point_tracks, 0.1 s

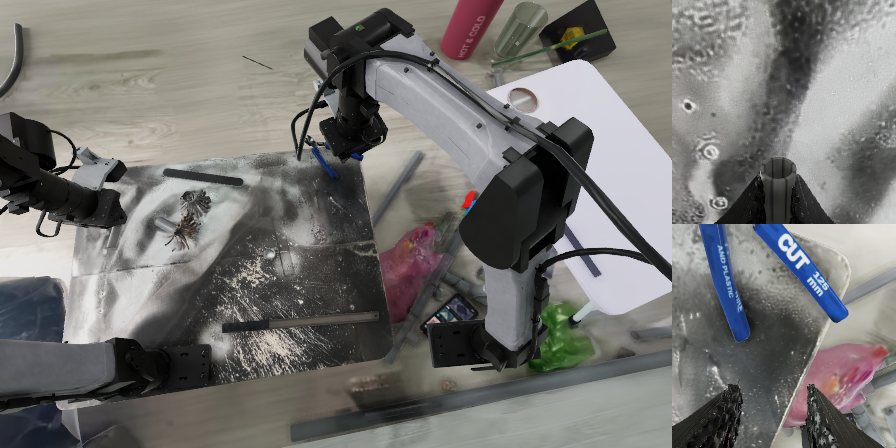R 27 -139 582, -4 27 96, 90 -41 15, 35. L -435 -11 593, 0 25 97, 100 10 -3, 13. Camera 609, 4 -27 -96
0: (355.8, 115.1, 0.466)
1: (337.2, 158.5, 0.578)
2: (362.0, 148.1, 0.586)
10: (65.2, 198.6, 0.476)
11: (126.5, 219.2, 0.592)
12: (110.5, 217.6, 0.593)

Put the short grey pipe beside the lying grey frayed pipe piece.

0: (357.4, 115.6, 0.464)
1: (338.9, 159.5, 0.575)
2: (363.3, 149.2, 0.583)
10: (68.4, 204.8, 0.486)
11: (122.8, 225.3, 0.601)
12: (113.0, 224.2, 0.601)
